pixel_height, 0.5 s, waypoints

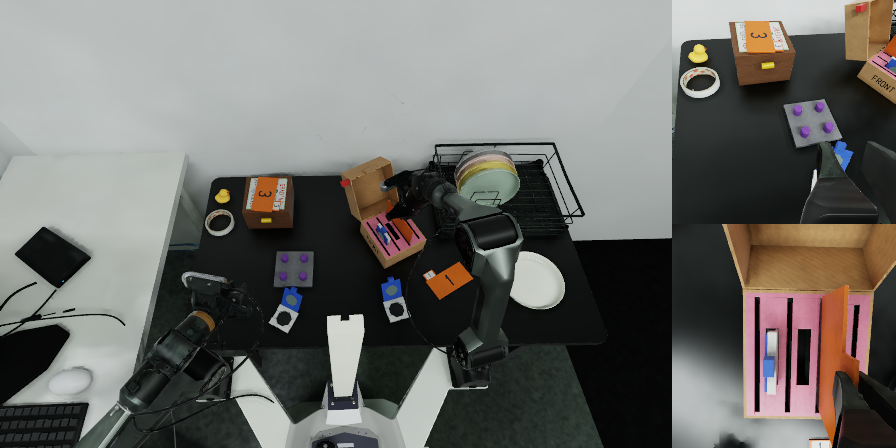R 183 933 586, -13 96 23, 87 0 49, 3. L -238 825 321, 27 59 76, 96 -11 -26, 25. Camera 1078, -1 86 51, 100 1 0

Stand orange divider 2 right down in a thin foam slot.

R382205255487545519497 L286274258502511547499
